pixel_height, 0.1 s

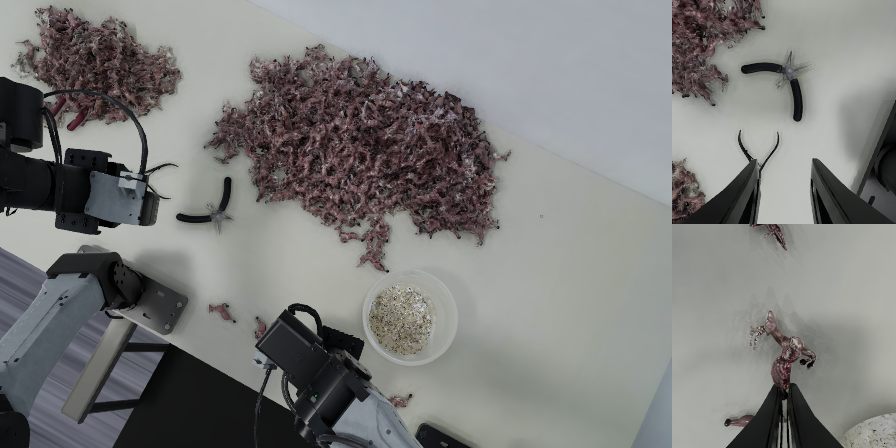R -8 719 -105, -5 100 0, 35 1 94, 7. L -283 618 130, 36 93 8, -14 14 -98, 36. Camera 753, 0 99 15, 100 0 0

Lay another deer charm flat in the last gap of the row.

R325364031502494504494 L134198134500500500501
